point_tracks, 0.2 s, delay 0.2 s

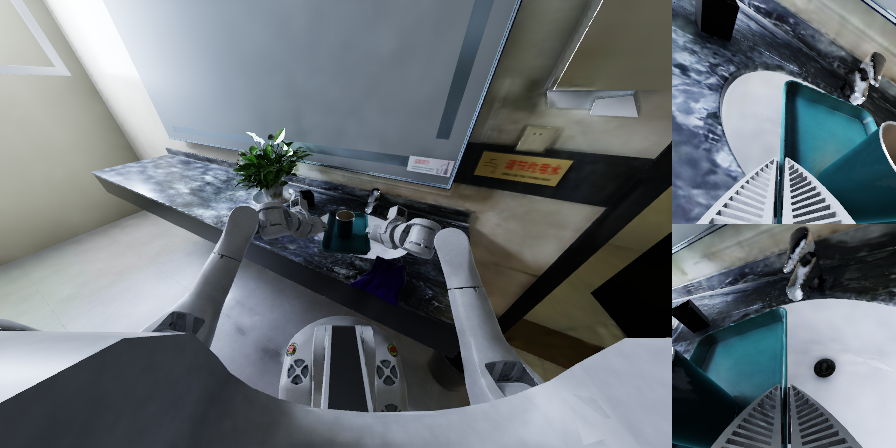R 138 37 783, -21 2 98, 90 38 19, 5. L -49 22 797, 35 10 93, 90 -30 -30, 5. Base. Camera 569, 0 -81 -58
0: (382.1, 233.9, 0.666)
1: (366.5, 231.8, 0.781)
2: (371.8, 234.0, 0.786)
10: (311.3, 226.7, 0.685)
11: (327.1, 228.3, 0.793)
12: (322.0, 230.1, 0.801)
base: (0.000, 0.000, 0.000)

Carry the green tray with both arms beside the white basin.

0: (363.1, 225.4, 0.714)
1: (343.7, 225.0, 0.815)
2: (354.4, 228.3, 0.834)
10: (295.4, 226.9, 0.689)
11: (308.6, 227.4, 0.805)
12: (304.6, 229.3, 0.808)
